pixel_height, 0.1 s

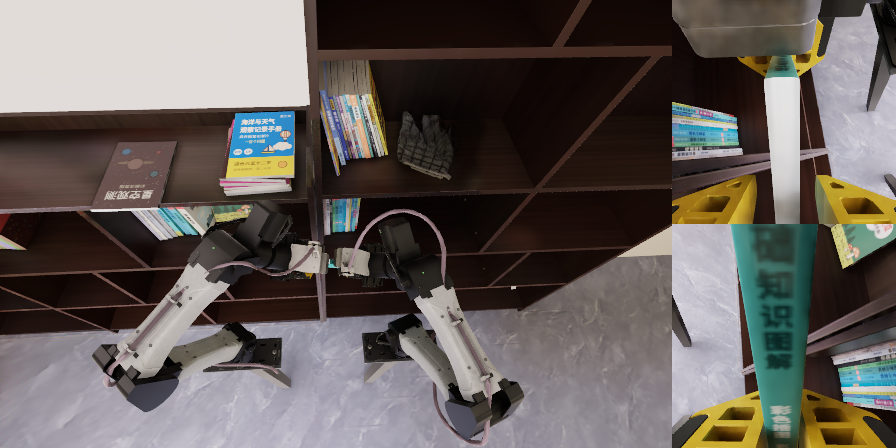R 39 728 323, -65 69 32, 6 -37 93, 10. L -54 672 307, 61 76 23, -8 35 -93, 28. Camera 1056, 1 86 52, 100 -1 0

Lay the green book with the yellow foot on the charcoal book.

R350265328500500500490 L309261378500498502472
